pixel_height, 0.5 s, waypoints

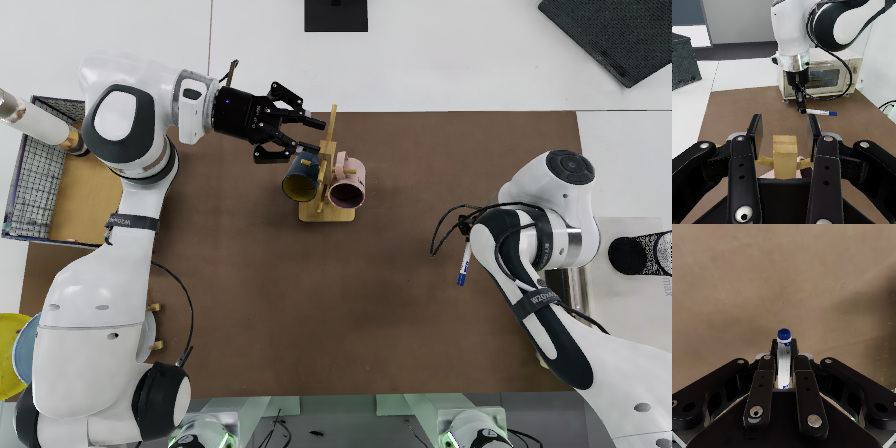R 350 775 83, -1 98 -20, 97 -4 -26, 14. L -29 510 228, 96 21 -19, -19 -1 -98, 41. Camera 882, 1 99 15, 100 -1 0

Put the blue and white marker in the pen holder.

R532239233542508485487 L316137371500500500499
